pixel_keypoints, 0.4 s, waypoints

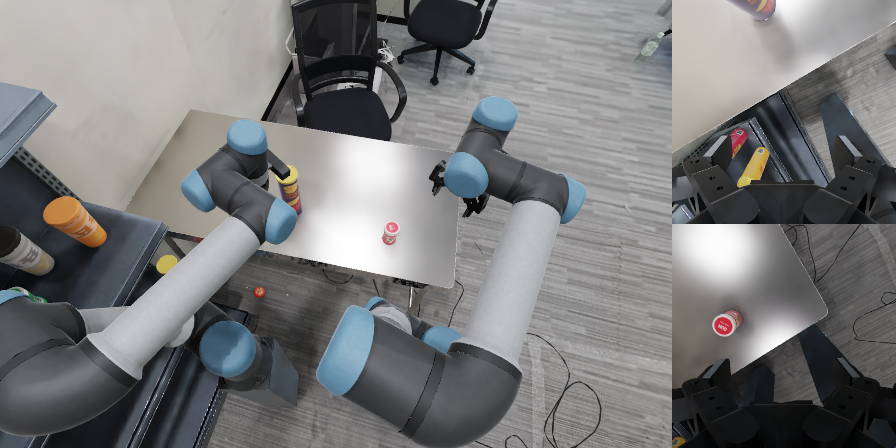R 289 -53 915, -2 52 85, 70 61 -36, 85. L -212 -40 964, -14 46 88, 72 66 -23, 85. Camera 1124, 0 -49 -87

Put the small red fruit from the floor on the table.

R690358444651393455685434446 L472512595465537608445491563
